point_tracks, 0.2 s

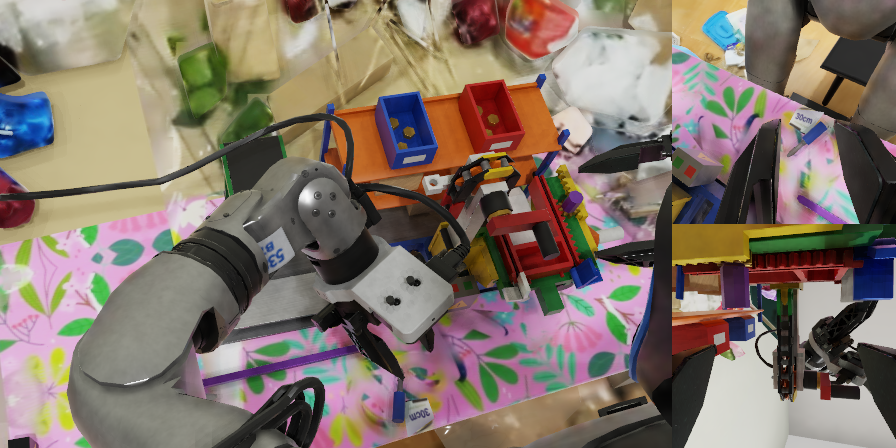R 231 -13 681, -96 14 23, 3 89 -45, 80. L 61 107 635, 48 75 45, -72 63 -28, 30. Camera 715, 10 -45 -89
0: (748.1, 188.6, 0.654)
1: (590.0, 160.6, 0.703)
2: (610.3, 261.3, 0.658)
10: (339.4, 246.0, 0.581)
11: (388.7, 375.2, 0.628)
12: (431.0, 334.0, 0.642)

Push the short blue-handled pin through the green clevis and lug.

0: (748.1, 188.8, 0.654)
1: (590.0, 160.1, 0.703)
2: (610.3, 261.7, 0.658)
10: (363.8, 252.9, 0.573)
11: (386.5, 380.5, 0.631)
12: (435.1, 344.3, 0.644)
